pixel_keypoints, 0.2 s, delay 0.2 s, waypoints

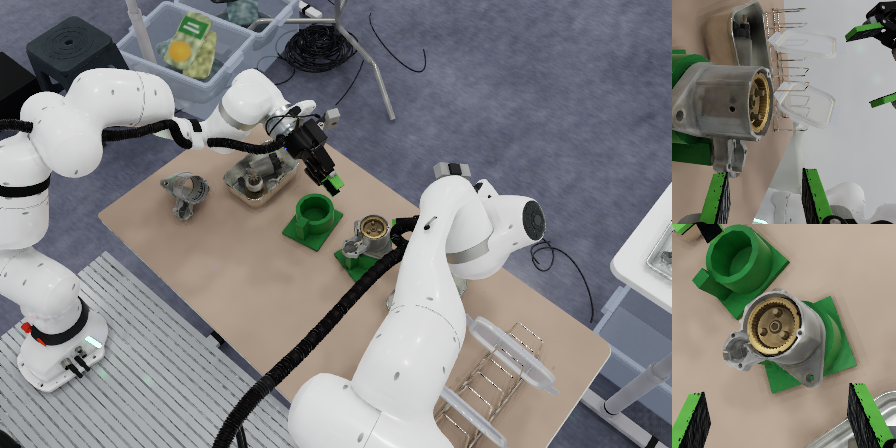R 162 -1 1283, -50 2 87, 87 -5 50, 83. L -1 -86 1401, 62 78 -9, 19 -26 -95, 47. Camera 1303, 0 -55 -83

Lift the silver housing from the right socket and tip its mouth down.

R616483540557501513582467527 L450378507480422495480438489
